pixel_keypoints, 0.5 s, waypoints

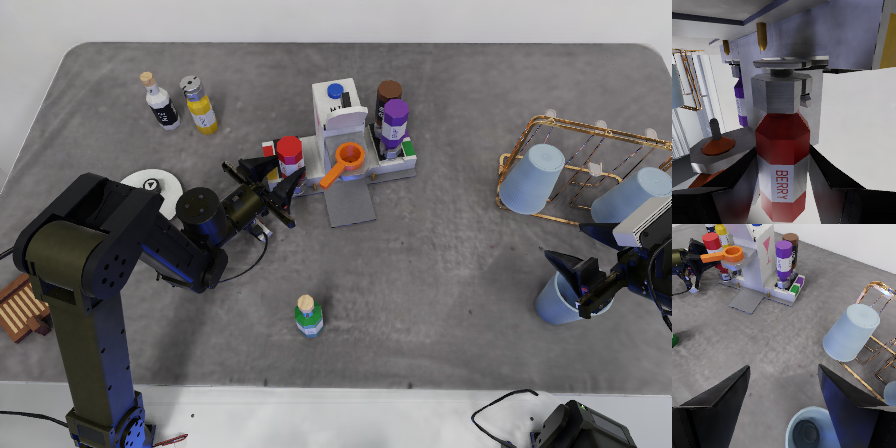R 298 25 549, -44 -29 85, 82 -51 25, 58. L -77 -101 749, 69 -65 33, -73 -61 32, 41. Camera 726, -1 -46 -89

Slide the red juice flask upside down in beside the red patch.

R838587499712556498756505501 L399443527446376518455385536
